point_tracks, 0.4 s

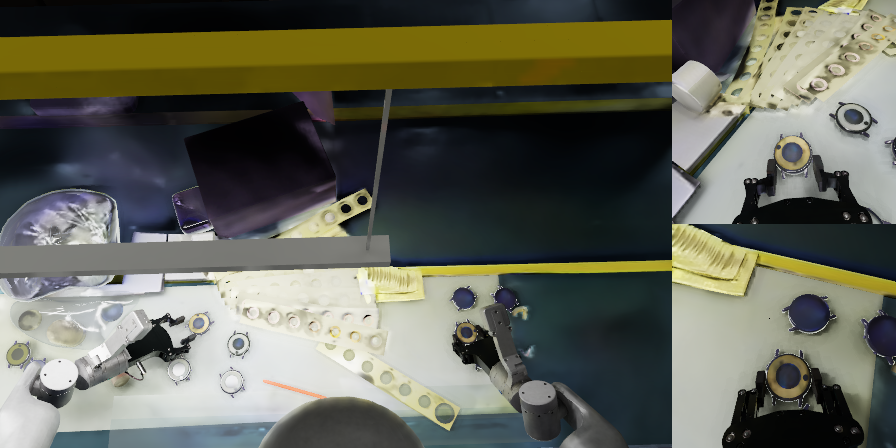R 280 237 1164, -24 -31 92, 94 -32 14, 47. L -318 221 1152, 67 -25 70, 60 73 -32, 39. Camera 1181, 0 -40 -92
0: (499.0, 368.0, 1.054)
1: (455.0, 342.5, 1.159)
2: (483.9, 331.2, 1.169)
10: (129.1, 354.0, 1.069)
11: (190.4, 341.6, 1.143)
12: (175.9, 319.1, 1.162)

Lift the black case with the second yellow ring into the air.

0: (499.7, 368.0, 1.048)
1: (456.8, 341.9, 1.155)
2: (483.2, 331.6, 1.163)
10: (131.9, 352.8, 1.061)
11: (193.6, 341.2, 1.134)
12: (179.3, 318.4, 1.154)
